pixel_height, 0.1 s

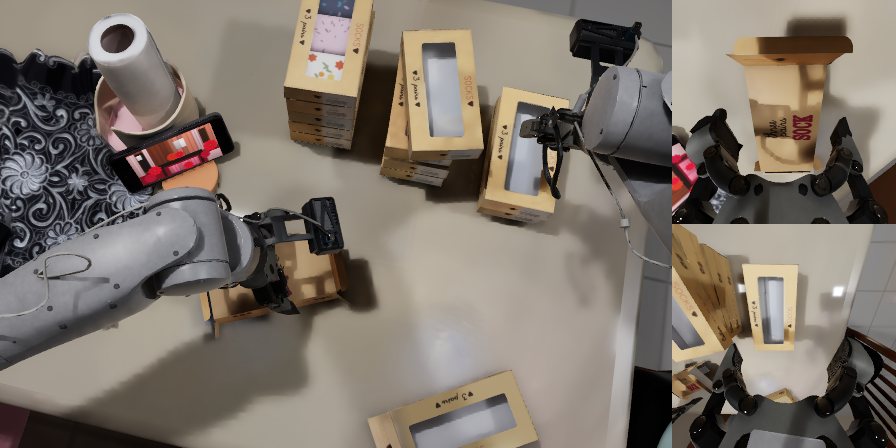R 301 719 296, 8 94 32, 98 -2 -20, 120. L -72 836 153, 34 94 8, 22 0 -98, 121. Camera 884, 0 97 25, 100 0 0

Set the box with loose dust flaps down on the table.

R571139165500500500501 L286269038500500500500
